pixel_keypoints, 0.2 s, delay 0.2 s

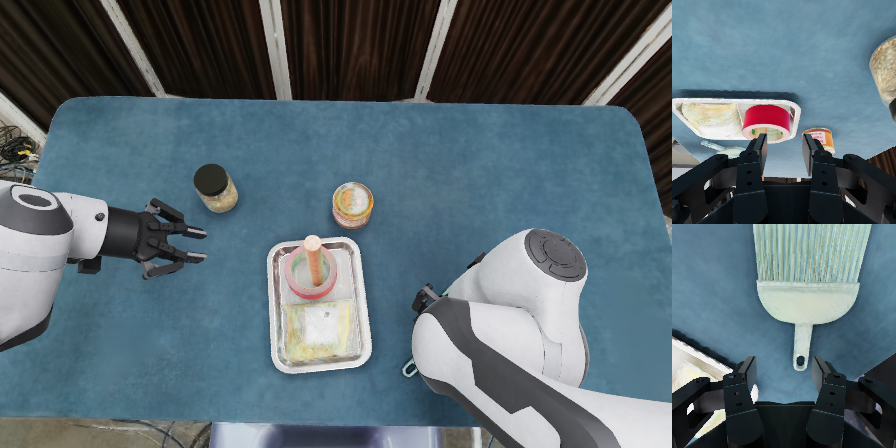R 167 188 729, -20 48 85, 67 70 -24, 50. L -244 37 736, 70 18 69, -12 -92 37, 33. Camera 849, 1 -36 -93

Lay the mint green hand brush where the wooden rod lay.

R630632493585641495614689492 L288514500360512499360551501
